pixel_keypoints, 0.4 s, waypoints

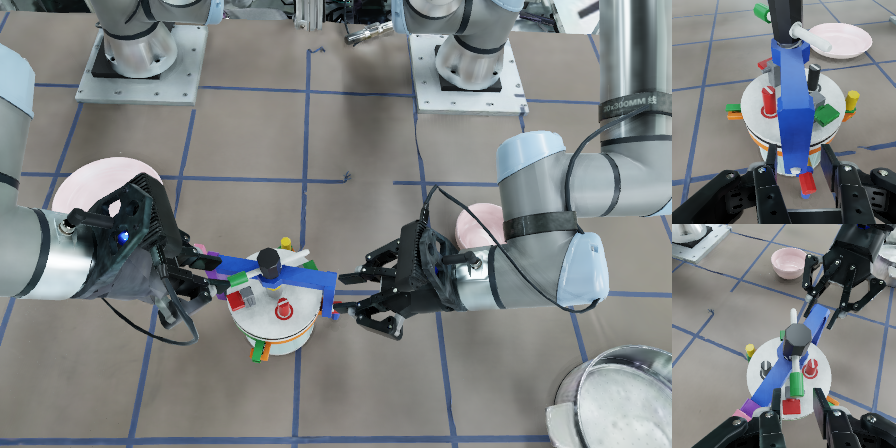R -147 61 585, 53 18 83, 42 80 -44, 30. L 13 98 684, -82 17 54, 16 -85 51, 40. Camera 801, 5 -50 -86

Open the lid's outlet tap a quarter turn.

R291559498373553497384600500 L593590494517577493511632497
